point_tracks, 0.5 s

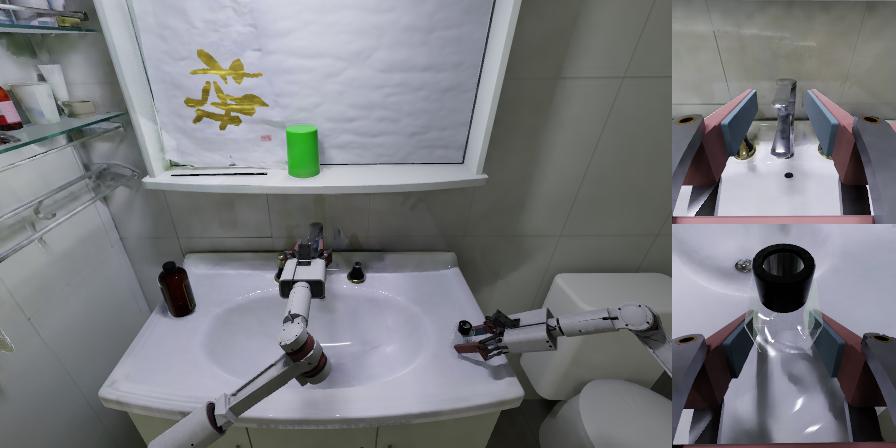R 298 273 749, -65 37 66, 51 -43 74, 44. L -63 51 781, 1 -38 92, 100 -1 -1, 45. Base. Head 0 30. Camera 643, -1 -87 -50
0: (515.7, 333.1, 0.669)
1: (460.2, 350.5, 0.725)
2: (466.1, 331.2, 0.773)
10: (305.5, 270.4, 0.670)
11: (323.5, 245.0, 0.781)
12: (297.1, 245.1, 0.781)
base: (0.000, 0.000, 0.000)
head: (0.000, 0.522)

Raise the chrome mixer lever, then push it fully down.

0: (514.8, 335.7, 0.673)
1: (460.2, 350.8, 0.733)
2: (465.0, 335.1, 0.772)
10: (305.5, 270.5, 0.670)
11: (323.8, 245.0, 0.781)
12: (296.9, 245.2, 0.782)
head: (0.000, 0.521)
